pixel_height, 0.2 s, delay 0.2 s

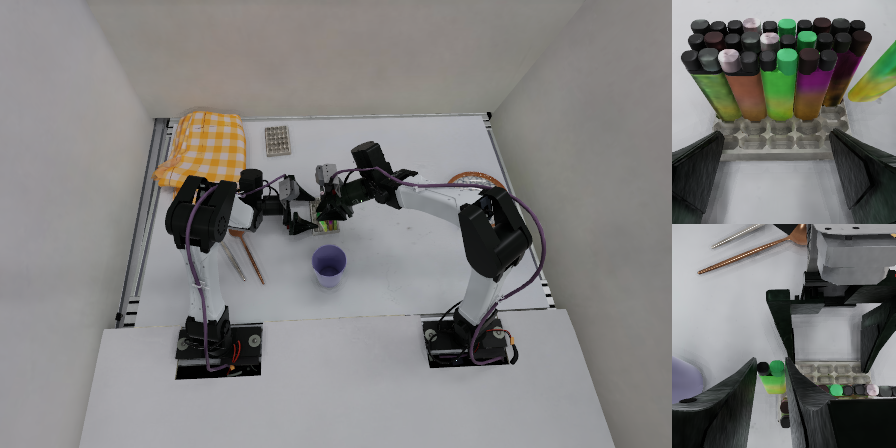R -31 790 447, -90 40 -14, -14 3 99, 22. L -55 890 511, 98 16 13, 13 0 -99, 90. Camera 917, 1 88 47, 100 -2 0

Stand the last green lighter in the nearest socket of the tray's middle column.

R320212117504498504486 L312213017497497503499
